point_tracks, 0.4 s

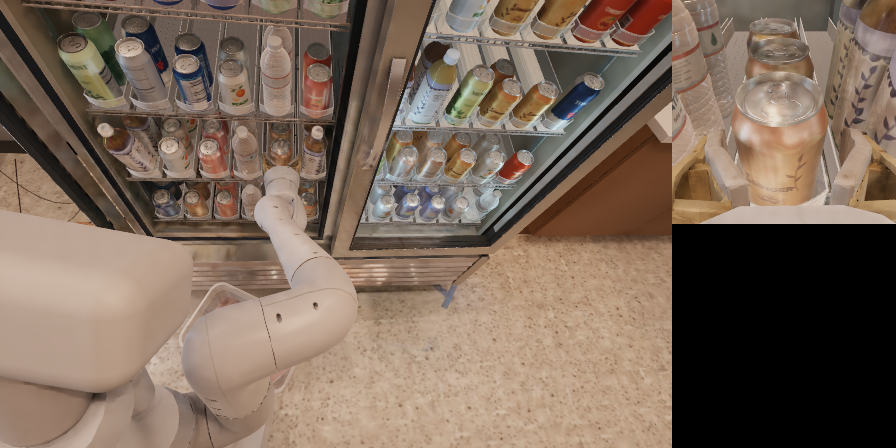R -158 -196 1000, -10 -70 71, 99 0 14, 84. Camera 1650, 12 -51 -85
0: (281.1, 181.9, 0.915)
1: (263.6, 156.2, 0.993)
2: (299.7, 157.4, 1.007)

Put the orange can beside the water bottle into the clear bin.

0: (280.6, 178.6, 0.925)
1: (263.2, 153.6, 1.003)
2: (299.0, 154.7, 1.018)
